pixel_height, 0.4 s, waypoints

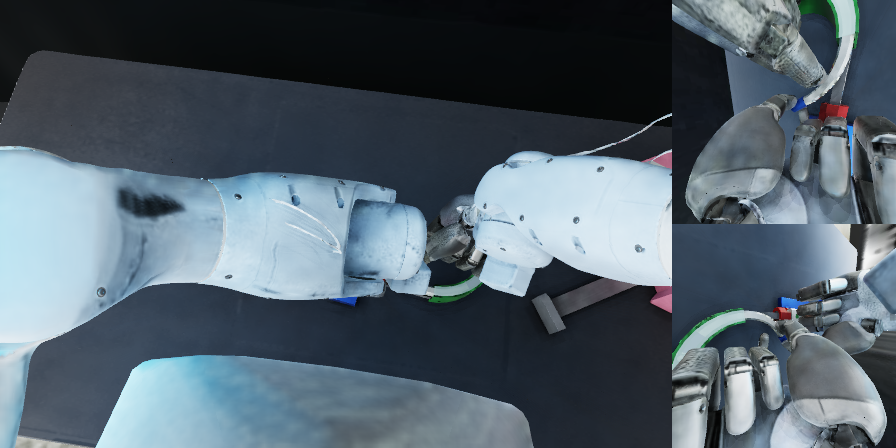R 107 707 187, -54 70 -47, -51 -72 -47, 21, tips -51 -78 196, -47 -104 196, -27 -76 98, -7 -80 92, 11 -87 83. L 74 722 222, 66 73 21, -67 69 -28, 11, tips -43 87 192, -44 107 194, -22 76 100, -3 78 94, 16 85 83. Camera 773, 0 94 33, 100 0 0

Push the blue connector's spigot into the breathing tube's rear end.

R434265091530470495507t500501500i500499500 L388245051500500500489t500500500m500500500
